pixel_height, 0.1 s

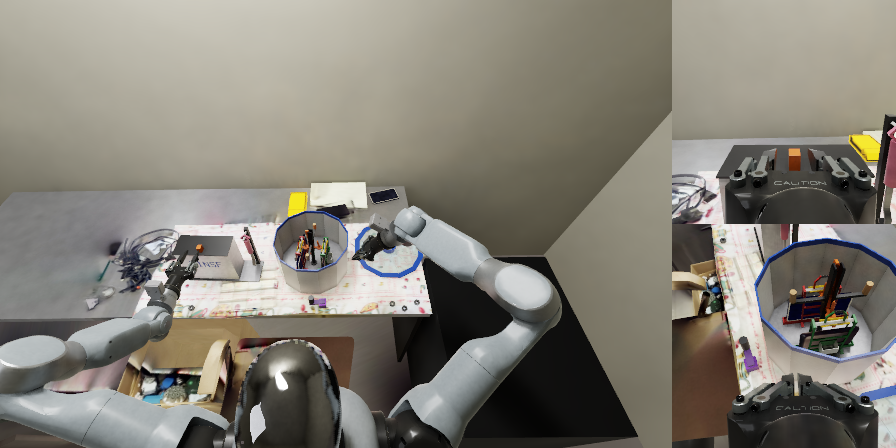R 48 930 609, -53 83 16, 28 -1 96, 6. L -537 927 637, 4 20 98, 100 1 -4, 39. Camera 1164, -1 77 64, 100 2 0

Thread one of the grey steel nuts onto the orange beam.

R369268209499501500508 L192254241500500498501
